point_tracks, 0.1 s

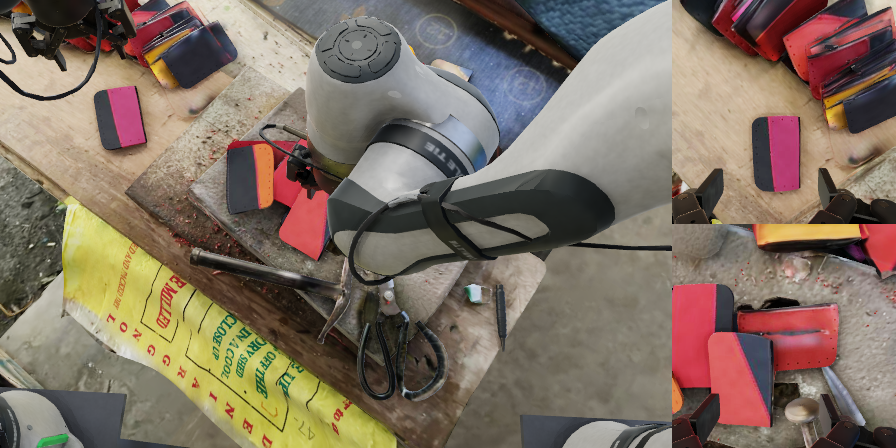R 8 -24 826, -3 33 94, 91 40 -12, 84. L -350 -237 887, -3 36 93, 97 -23 12, 81. Camera 876, 4 -37 -93
0: (345.4, 168.6, 0.713)
1: (307.0, 190.5, 0.832)
2: (377.2, 221.5, 0.820)
10: (61.6, 1.7, 0.775)
11: (128.9, 53.1, 0.893)
12: (57.7, 66.7, 0.881)

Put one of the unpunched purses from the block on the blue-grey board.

0: (331.5, 160.5, 0.733)
1: (296.6, 178.6, 0.853)
2: (365.0, 209.2, 0.843)
10: (61.5, 1.7, 0.775)
11: (128.9, 53.1, 0.893)
12: (57.5, 66.8, 0.880)
